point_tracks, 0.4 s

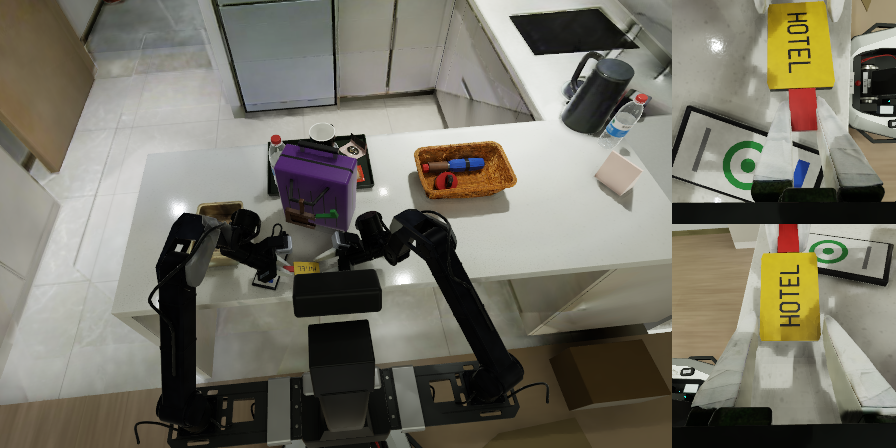R -51 124 1091, -93 32 20, -14 -79 59, 45. L -140 126 1070, 63 40 67, 14 78 -60, 17. Camera 1018, -2 -55 -83
0: (357.6, 255.1, 1.067)
1: (319.2, 277.9, 1.072)
2: (316.5, 258.2, 1.110)
10: (251.8, 254.3, 0.990)
11: (285.8, 275.0, 1.059)
12: (285.0, 263.6, 1.081)

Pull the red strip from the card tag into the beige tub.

0: (357.4, 255.1, 1.066)
1: (317.9, 271.1, 1.084)
2: (317.1, 265.0, 1.096)
10: (243.3, 253.5, 0.982)
11: (278.0, 271.9, 1.056)
12: (277.6, 265.7, 1.068)
